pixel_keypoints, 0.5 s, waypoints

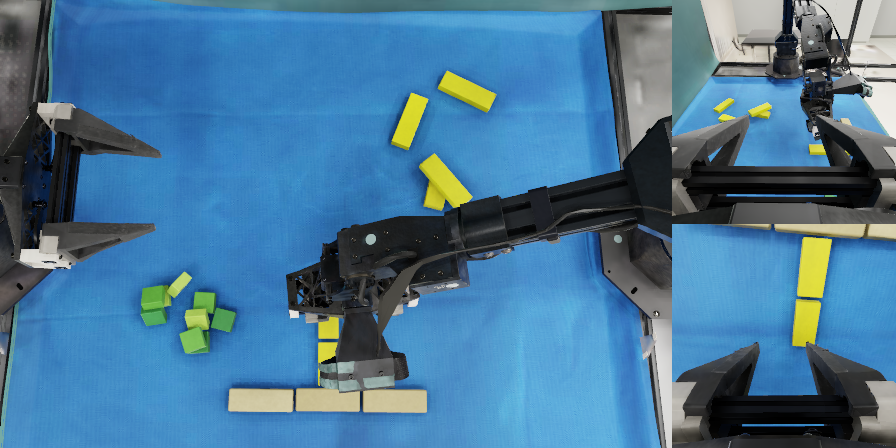R 17 103 739, -2 36 93, -99 9 -5, 45. L -183 -34 542, 99 3 12, 0 97 -24, 68. Camera 801, 2 -23 -97

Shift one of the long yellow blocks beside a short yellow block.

R654419504637419516601460511 L174440500304518499311380501
